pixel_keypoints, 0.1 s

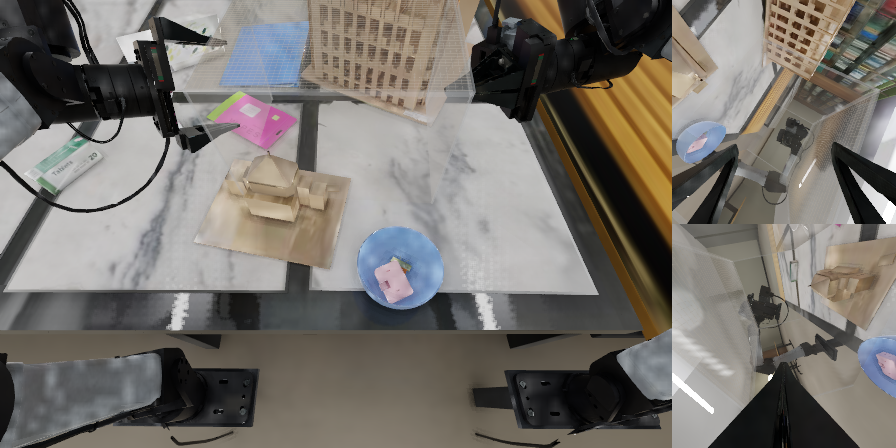R 153 -171 381, -98 18 13, 21 62 75, 0. L -153 -183 404, 83 -27 49, 0 -88 -48, 98. Camera 556, 0 -50 -87

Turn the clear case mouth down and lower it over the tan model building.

R668261517575290483575314483 L259275422365177378387348409
